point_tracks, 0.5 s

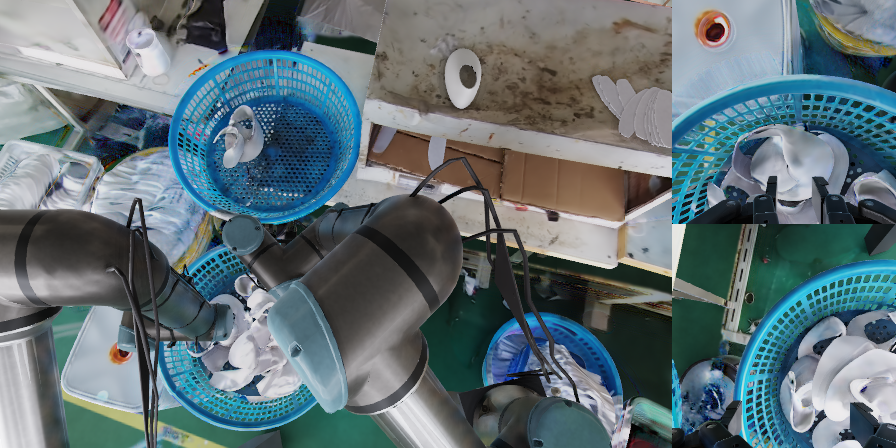R -160 91 1087, 4 24 97, -4 97 -24, 87. L -400 229 1159, -1 44 90, 28 -86 43, 32. Camera 779, -1 -35 -94
0: (263.3, 251.6, 0.971)
1: (274.4, 239.4, 1.100)
2: (271.1, 281.4, 1.074)
10: (172.8, 296.1, 1.051)
11: (191.4, 300.1, 1.170)
12: (183.2, 318.3, 1.148)

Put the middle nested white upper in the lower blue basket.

0: (313.5, 203.3, 0.851)
1: (329.4, 200.3, 0.978)
2: (307.7, 241.7, 0.954)
10: (173.7, 223.6, 0.974)
11: (190.6, 230.7, 1.096)
12: (178.9, 247.8, 1.078)
